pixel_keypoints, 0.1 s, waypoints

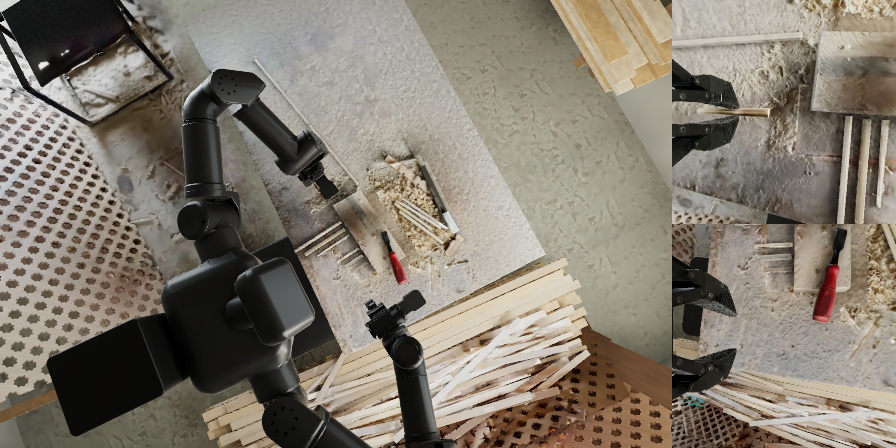R 130 292 1229, -1 14 99, 54 83 -12, 47. L -85 -158 1384, 0 14 99, -79 60 -8, 10. Camera 1404, 0 -14 -99

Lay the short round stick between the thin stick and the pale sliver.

R544641500533620500547650500 L479438496479454496483447496
